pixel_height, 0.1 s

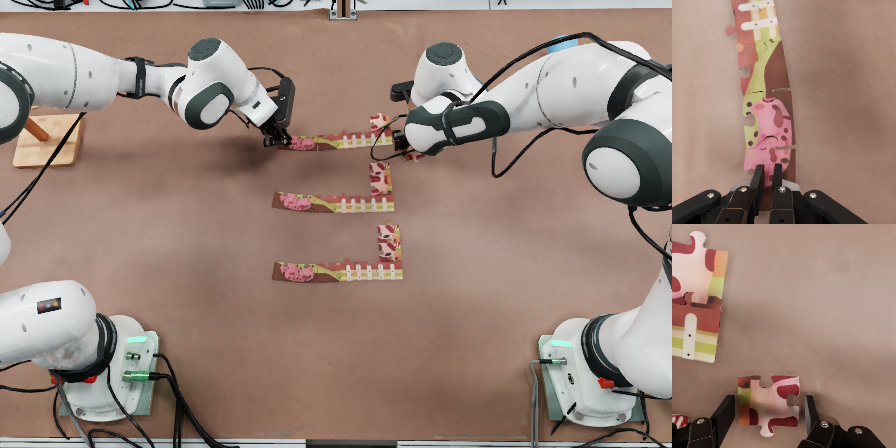R 193 1025 598, 0 100 -1, 97 0 25, 63. L -148 1022 628, 37 93 -4, -9 0 -100, 12. Camera 1038, -1 94 35, 100 2 0

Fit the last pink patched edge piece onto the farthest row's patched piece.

R414149011500500500499 L286141012500500501501
